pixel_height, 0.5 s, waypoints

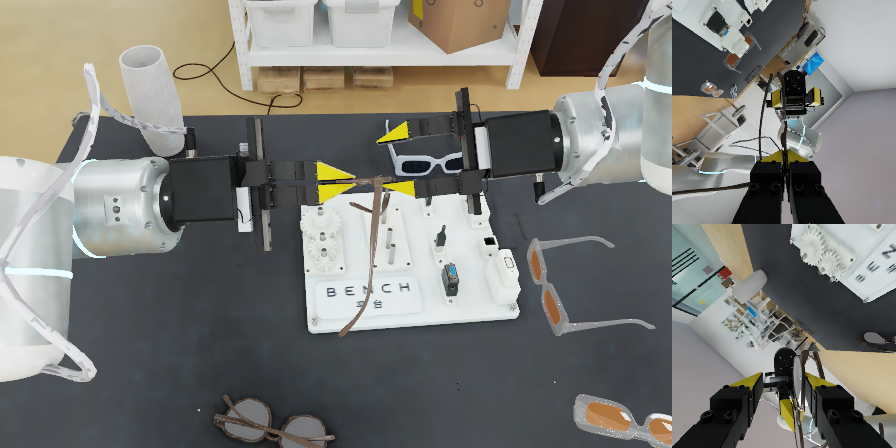R 61 420 450, -98 19 1, 12 67 -73, 43. L 6 387 388, 99 -14 -6, -6 -72 69, 3. Camera 685, 0 76 65, 100 0 0

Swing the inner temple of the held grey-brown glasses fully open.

R388191223500500500501 L342181298500500500497
